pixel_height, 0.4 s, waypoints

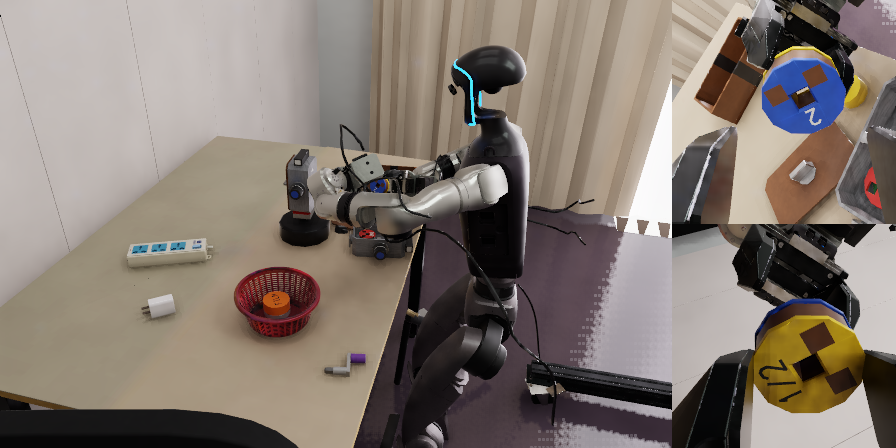R 107 585 1154, -56 -37 -74, 4 -90 42, 39. L 68 556 1106, 56 37 74, 38 68 -63, 49. Camera 756, 0 51 86, 100 0 0

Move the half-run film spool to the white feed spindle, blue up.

R384186171500500500461 L376185182502499499506
